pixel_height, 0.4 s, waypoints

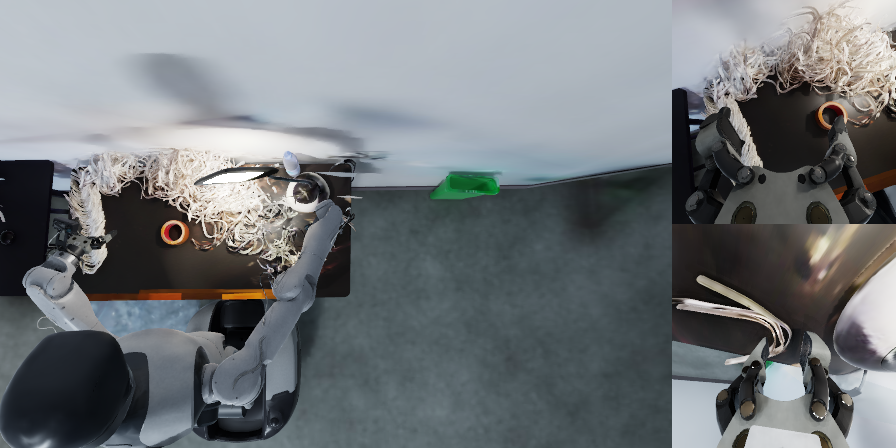R -10 1487 190, 5 99 11, -51 -7 86, 45. L -847 1250 128, 22 57 79, 96 3 -28, 121. Camera 1501, 0 99 10, 100 0 0

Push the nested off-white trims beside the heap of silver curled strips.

R333216014500500500499
